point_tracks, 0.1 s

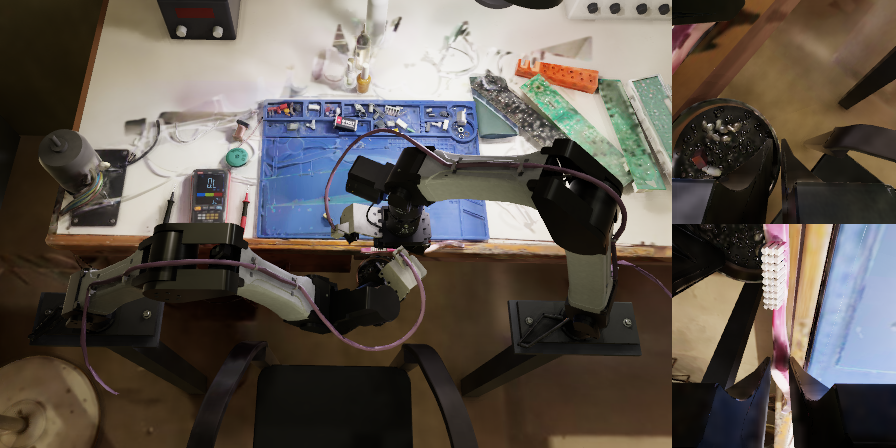R 151 44 1064, 0 51 86, -1 -86 51, 14. L 113 128 1096, 66 -26 71, 60 75 -28, 6. Camera 1006, 1 -40 -92
0: (424.9, 214.3, 0.960)
1: (416.9, 255.4, 1.055)
2: (415.4, 239.7, 1.072)
10: (355.1, 313.1, 1.011)
11: (398.5, 295.3, 1.092)
12: (390.1, 284.7, 1.099)

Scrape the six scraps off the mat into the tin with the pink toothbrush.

0: (424.8, 217.0, 0.959)
1: (417.3, 256.8, 1.055)
2: (416.3, 247.5, 1.065)
10: (354.2, 311.1, 1.002)
11: (397.2, 290.2, 1.083)
12: (390.5, 282.2, 1.088)
